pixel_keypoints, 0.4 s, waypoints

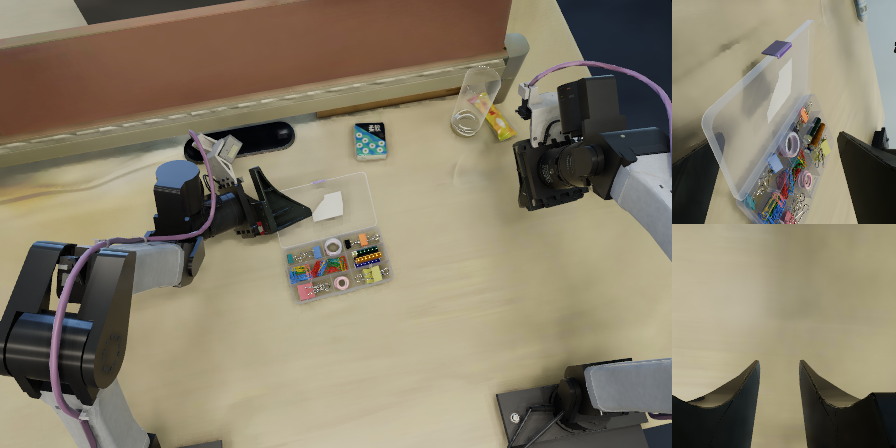R 304 -43 836, -11 -1 99, 96 -24 11, 30. L -75 -20 880, 79 -34 50, 52 -5 -85, 86. Camera 868, 0 -38 -92

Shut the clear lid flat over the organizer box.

R736453500678464500709452500 L382493447474490438445460445
